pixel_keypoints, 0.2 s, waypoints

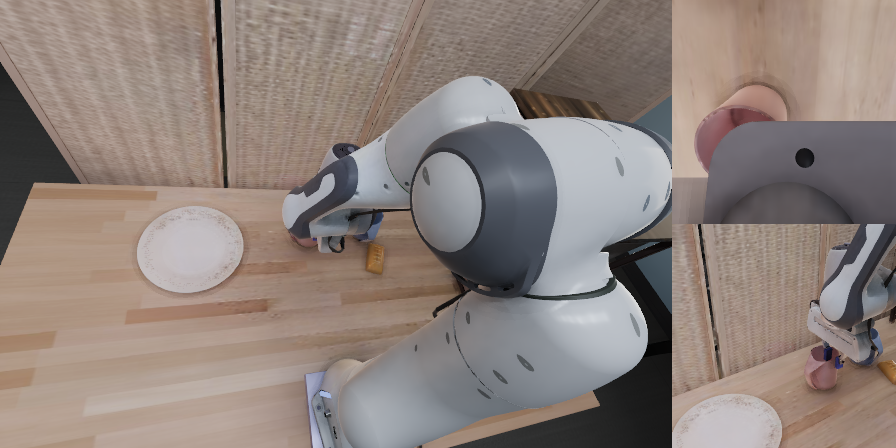R -56 15 831, -27 52 81, 17 86 -49, 33. Camera 804, 26 -52 -82

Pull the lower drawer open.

R499453453485483459491512451
